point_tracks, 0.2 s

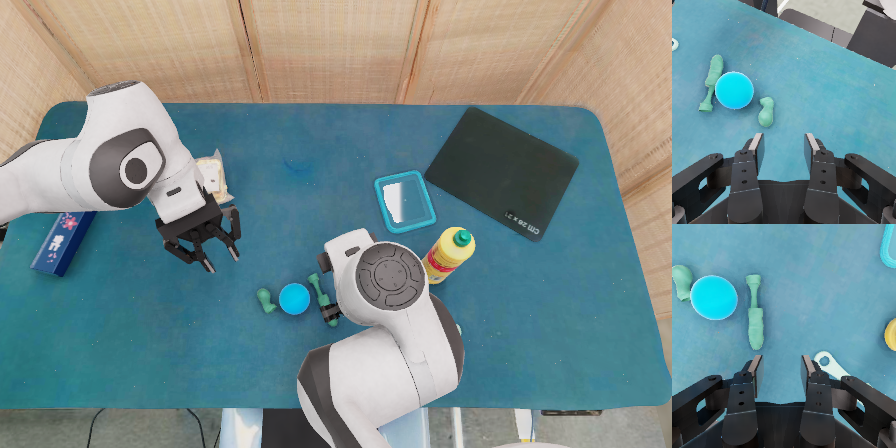R 36 139 719, -5 27 96, 92 -36 15, 34. L -210 61 744, 25 73 63, -87 46 -19, 37. Camera 860, 2 -35 -94
0: (364.5, 296.1, 0.603)
1: (342.1, 308.8, 0.715)
2: (370.2, 296.7, 0.723)
10: (189.4, 207.7, 0.668)
11: (206.2, 265.2, 0.738)
12: (235.0, 250.4, 0.749)

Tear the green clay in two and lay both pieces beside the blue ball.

done
